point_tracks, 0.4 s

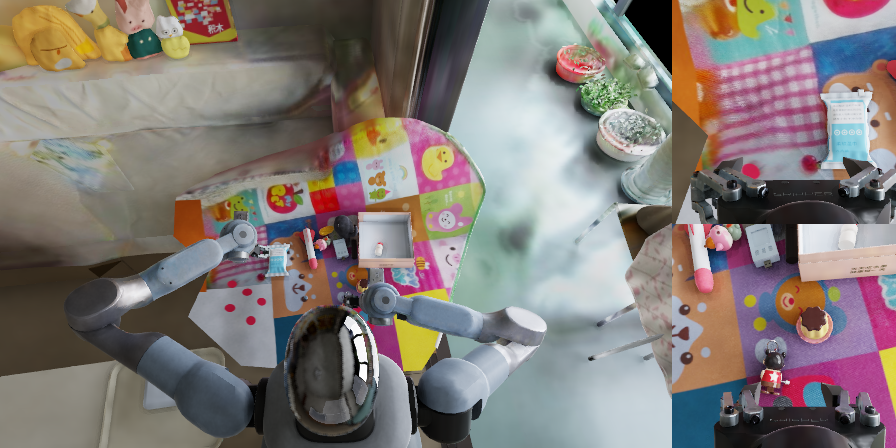R 71 256 1301, -15 22 97, 99 9 13, 64. L -291 106 1330, -12 24 96, 99 2 12, 102. Camera 1348, -2 -50 -86
0: (366.3, 302.3, 1.185)
1: (345.4, 302.5, 1.295)
2: (370.7, 304.2, 1.306)
10: (244.4, 249.6, 1.215)
11: (266.7, 256.4, 1.337)
12: (229.0, 256.1, 1.323)

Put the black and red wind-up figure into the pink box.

0: (350.6, 293.2, 1.217)
1: (335.3, 298.3, 1.329)
2: (360.0, 301.2, 1.330)
10: (244.4, 250.1, 1.215)
11: (267.0, 257.0, 1.337)
12: (228.9, 256.7, 1.323)
